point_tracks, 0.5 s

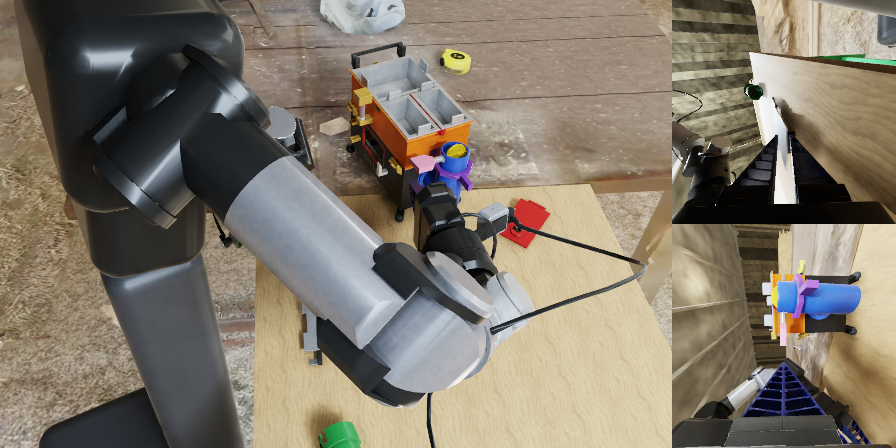R 122 -62 1039, -15 -65 75, 5 75 66, 0. L -43 106 1088, 22 92 -31, -4 33 94, 20. Camera 895, 0 -69 -73
0: (433.6, 234.8, 0.949)
1: (413.6, 179.7, 1.032)
2: (413.2, 189.7, 1.045)
10: (295.2, 221.1, 1.125)
11: (309.9, 290.9, 1.107)
12: (310.0, 285.2, 1.069)

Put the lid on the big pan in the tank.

0: (433.4, 234.7, 0.949)
1: (413.5, 179.5, 1.032)
2: (413.1, 189.6, 1.045)
10: (296.0, 227.3, 1.122)
11: (311.2, 297.3, 1.105)
12: (311.1, 292.1, 1.067)
